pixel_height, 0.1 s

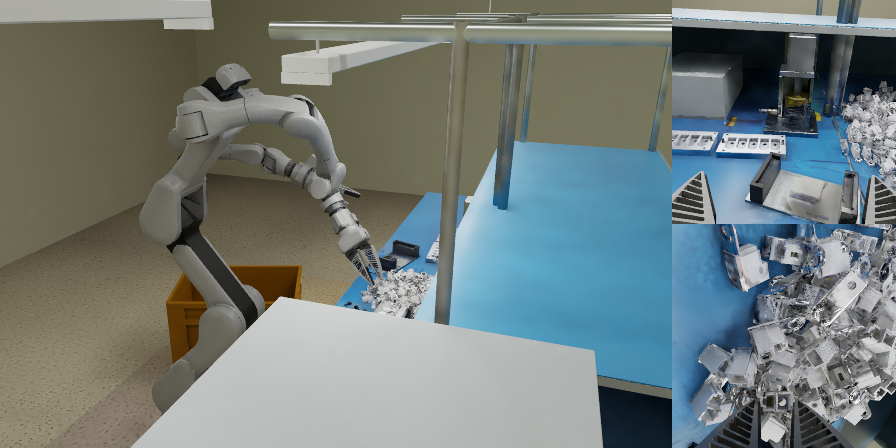R 122 781 1653, 47 68 -57, 78 -62 -9, 23. L 57 649 2027, 87 36 -33, -34 -2 -94, 119. Camera 848, 0 34 94, 100 0 0

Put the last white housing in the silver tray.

R375278067500500500492
